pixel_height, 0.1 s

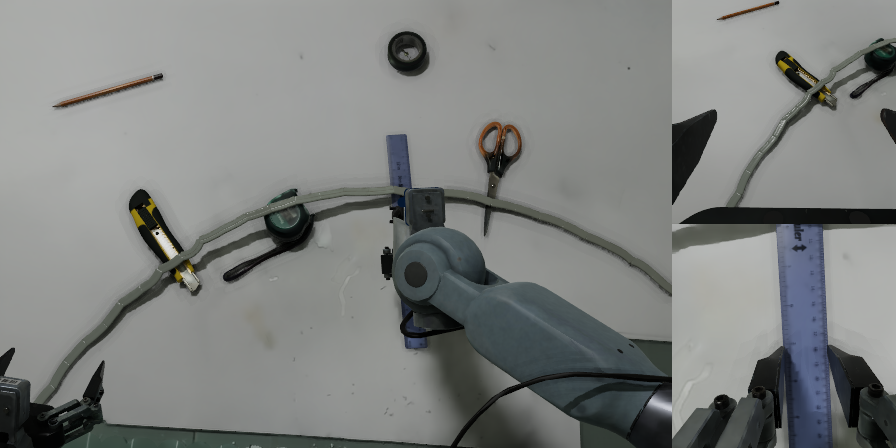R 101 1180 303, -2 96 29, 100 0 5, 30. L -305 965 138, 13 59 79, 99 -4 -14, 101. Camera 1198, 0 96 29, 100 0 0

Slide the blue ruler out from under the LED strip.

R420280022501481501484
